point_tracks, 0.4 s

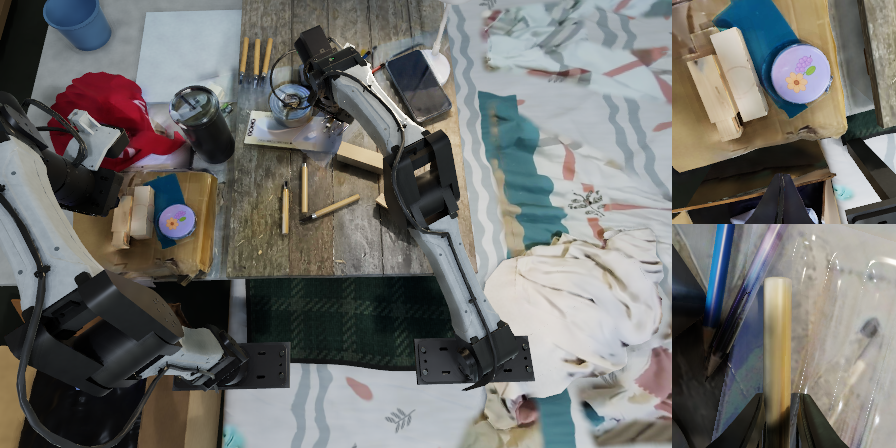R 5 -255 939, 6 -5 100, 88 47 -3, 17. L -353 -37 672, 6 18 98, 97 22 -10, 0. Camera 824, -1 -33 -95
0: (334.7, 94.4, 0.819)
1: (330.7, 104.2, 0.939)
2: (345.6, 111.9, 0.938)
10: (58.4, 179.1, 0.554)
11: (117.6, 202.0, 0.671)
12: (105.9, 199.2, 0.673)

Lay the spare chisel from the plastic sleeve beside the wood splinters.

0: (334.4, 94.0, 0.819)
1: (333.0, 105.1, 0.939)
2: (342.8, 110.2, 0.938)
